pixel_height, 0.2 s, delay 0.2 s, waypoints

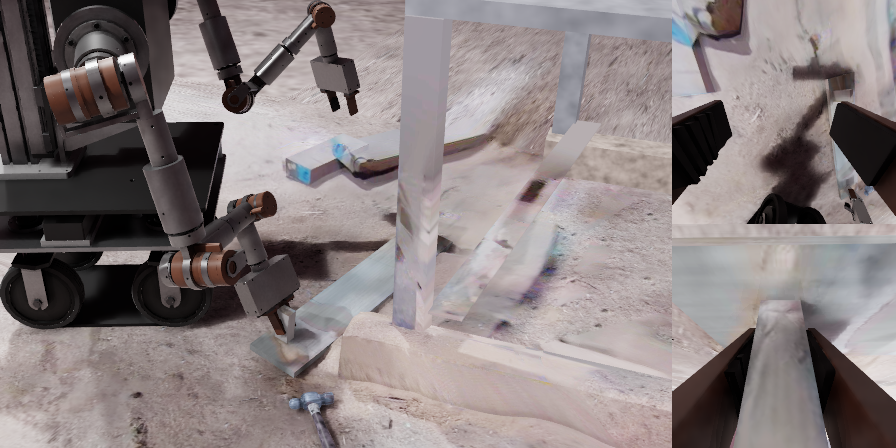R -117 1145 1547, 35 90 -25, 60 0 80, 28. L 23 883 2212, 25 97 -1, 61 -17 -77, 72. Camera 1210, 0 49 87, 100 0 0

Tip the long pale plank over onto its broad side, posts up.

R284326060500499500497 L345107330
